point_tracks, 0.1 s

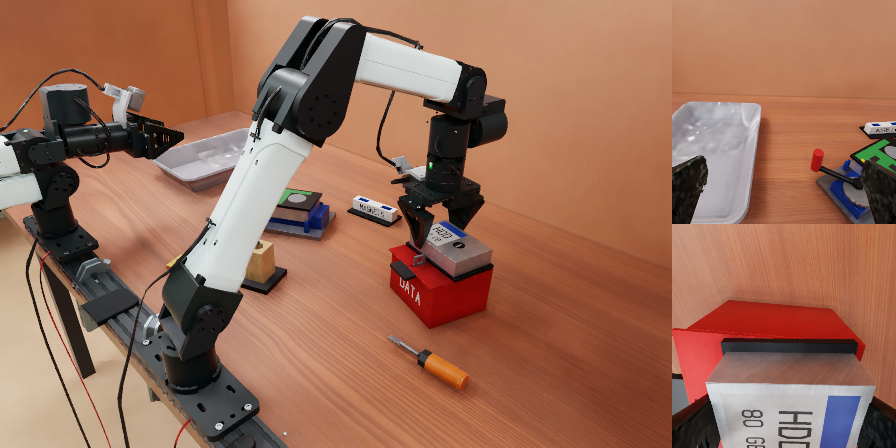R 166 17 808, 0 87 49, 87 -24 43, 74. L -343 -190 1002, 76 -24 60, 65 35 -68, 91. Camera 521, 0 -87 -50
0: (445.1, 165.9, 0.749)
1: (414.1, 241.4, 0.788)
2: (459.1, 227.2, 0.828)
10: (105.4, 138.1, 0.930)
11: (178.8, 136.6, 0.965)
12: (156.1, 124.6, 1.040)

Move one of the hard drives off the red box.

0: (444.9, 152.5, 0.735)
1: (426.9, 226.2, 0.787)
2: (452.3, 217.0, 0.808)
